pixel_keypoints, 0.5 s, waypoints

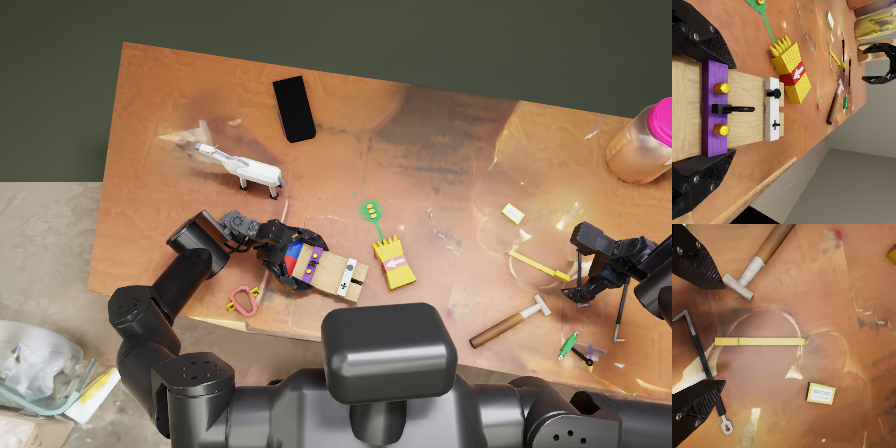R 541 114 1282, -23 20 95, 46 -84 29, 101. L -34 111 1325, 81 44 39, -34 89 -31, 92. Camera 1315, 1 -32 -95

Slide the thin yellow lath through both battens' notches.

R781563500735605501752542500 L444537500481589505491548495
